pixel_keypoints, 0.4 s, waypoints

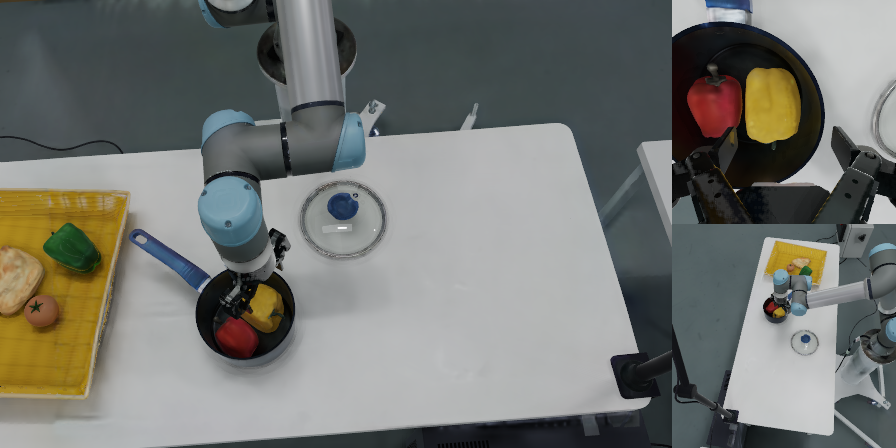R -126 110 973, 3 44 90, 54 -76 35, 87. Camera 1020, -2 -44 -90

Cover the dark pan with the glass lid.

R498432580484516572516448571
